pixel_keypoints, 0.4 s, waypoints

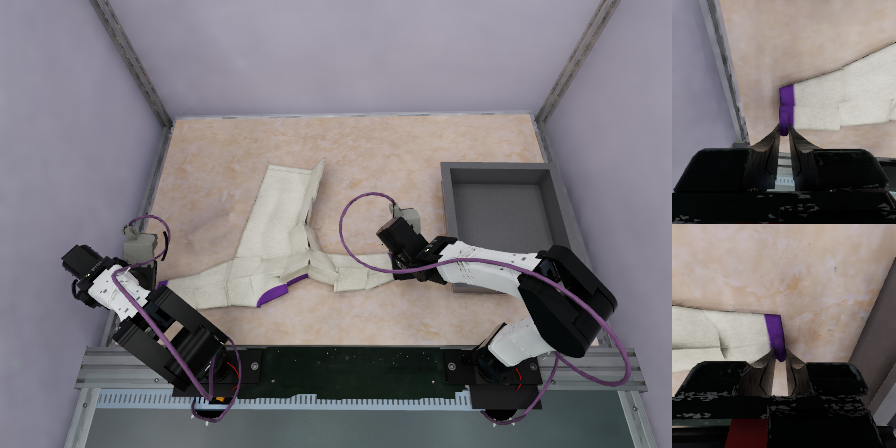R 161 107 1001, -5 -4 100, 99 -14 4, 13. L -431 167 951, -3 5 100, 100 4 3, 12. Camera 947, -3 -50 -87

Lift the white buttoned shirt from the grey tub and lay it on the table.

R578575491563566493570564492 L292617500322607500313606500
